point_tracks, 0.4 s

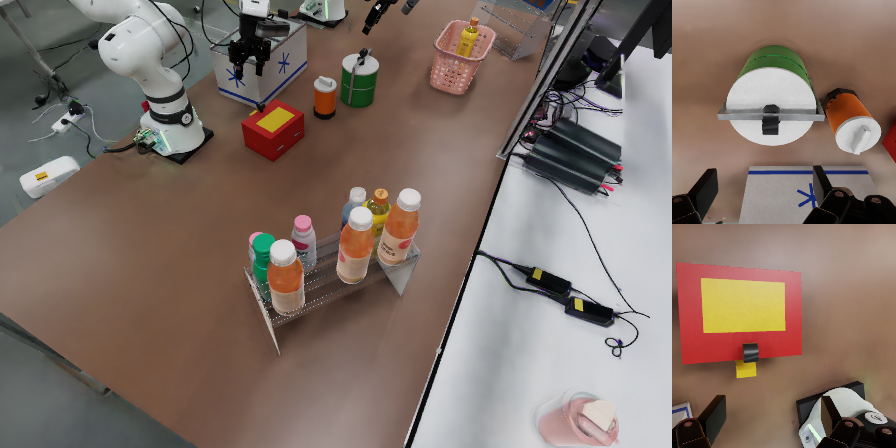R -266 -454 1128, -21 78 59, -54 41 -73, 79. L 114 -656 1226, -37 39 84, -43 73 -53, 80. Camera 877, 5 -59 -81
0: (252.1, 33.7, 1.057)
1: (260.4, 74.3, 1.164)
2: (237.2, 78.0, 1.092)
10: (388.0, -5.7, 1.125)
11: (364.3, 34.0, 1.200)
12: (375.9, 20.6, 1.253)

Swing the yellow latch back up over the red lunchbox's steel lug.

0: (252.3, 34.0, 1.058)
1: (260.6, 74.5, 1.166)
2: (237.4, 78.3, 1.093)
10: (387.9, -5.8, 1.125)
11: (364.3, 34.0, 1.200)
12: (375.8, 20.6, 1.253)
